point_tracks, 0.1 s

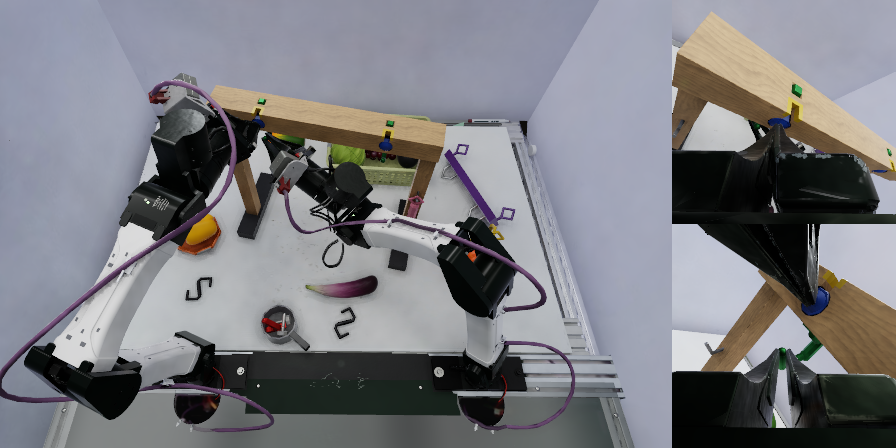R -135 -166 796, -79 -61 -8, 60 -75 -29, 9. L -151 -177 727, 21 -75 63, 78 -26 -57, 0. Camera 944, 1 -51 -86
0: (316.0, 177.2, 0.805)
1: (263.5, 145.6, 0.800)
2: (271.5, 133.8, 0.792)
10: (227.0, 170.0, 0.652)
11: (255.8, 123.2, 0.721)
12: (248.4, 127.6, 0.732)

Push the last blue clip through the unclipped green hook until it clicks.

0: (316.1, 177.1, 0.805)
1: (264.8, 143.8, 0.799)
2: (270.4, 135.6, 0.793)
10: (224.2, 175.8, 0.645)
11: (254.2, 129.1, 0.716)
12: (246.7, 133.5, 0.728)
